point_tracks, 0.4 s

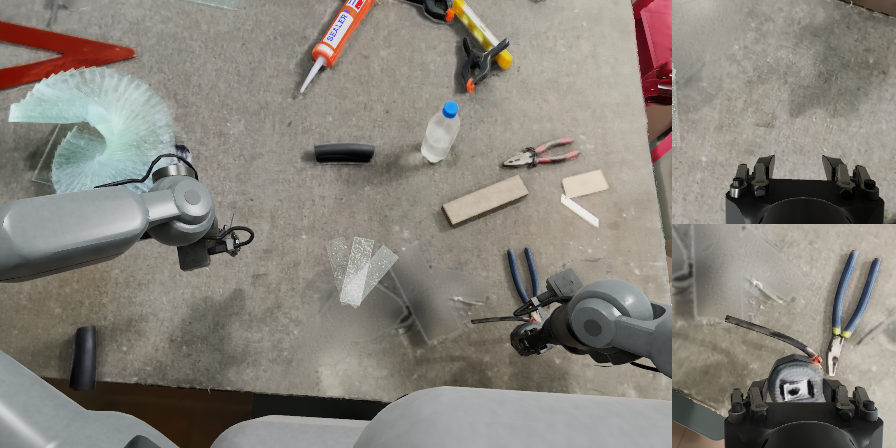R 361 213 963, 0 31 95, 90 -41 14, 61. L -223 64 982, 0 32 95, -97 24 -8, 56. Camera 1087, 0 -32 -95
0: (556.1, 330.7, 0.849)
1: (511.3, 347.9, 0.957)
2: (548.3, 328.8, 0.969)
10: (203.0, 239.5, 0.868)
11: (198.8, 262.5, 0.979)
12: (238.1, 252.9, 0.985)

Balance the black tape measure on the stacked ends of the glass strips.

0: (523.8, 322.6, 0.855)
1: (486.3, 338.4, 0.964)
2: (516.7, 324.6, 0.973)
10: (202.9, 239.6, 0.869)
11: (198.6, 262.6, 0.979)
12: (238.2, 252.9, 0.985)
